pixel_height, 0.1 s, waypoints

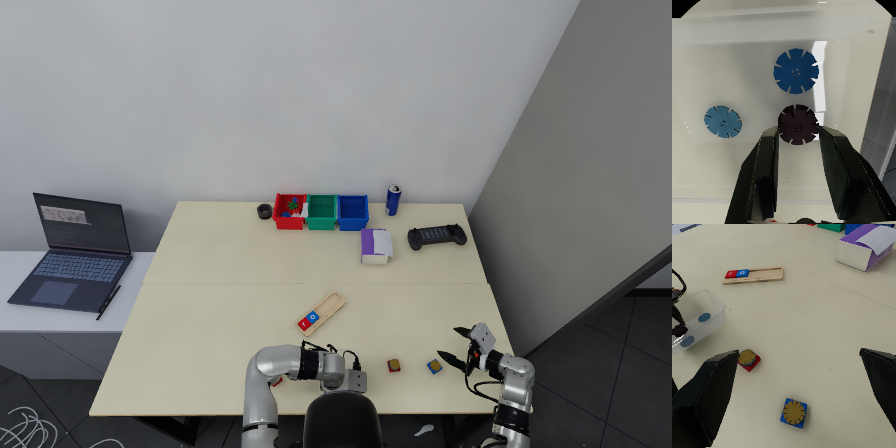R 296 871 346, -70 41 58, 67 11 73, 84. L -9 1005 266, 1 100 4, -4 4 -100, 27. Camera 1029, 0 76 65, 100 0 0

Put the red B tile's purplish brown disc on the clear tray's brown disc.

L333390019500500500494
